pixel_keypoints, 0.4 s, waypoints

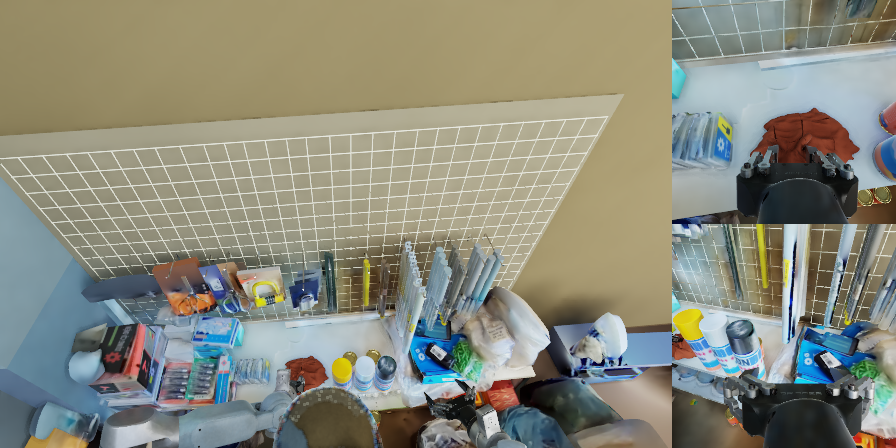R 310 486 1033, -27 -15 95, 93 -29 22, 104. L -146 547 1233, 5 11 99, 100 3 -5, 39. Camera 1283, -3 -70 -71

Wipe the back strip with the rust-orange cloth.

L454744500471727499449726501
